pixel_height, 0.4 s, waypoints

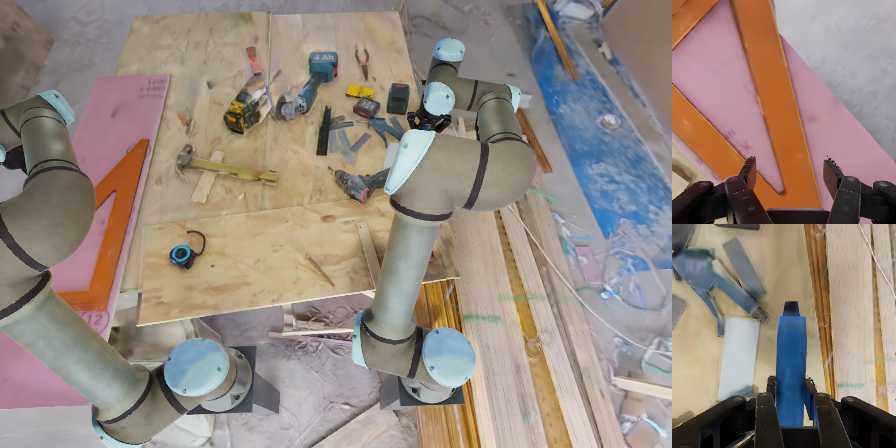R 287 925 848, 0 100 0, 99 0 -10, 29. L -799 867 614, 0 100 0, -77 0 64, 67. Camera 1036, 0 87 49, 100 0 0

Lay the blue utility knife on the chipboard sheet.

R409167108500489500471 L050185169500500500499
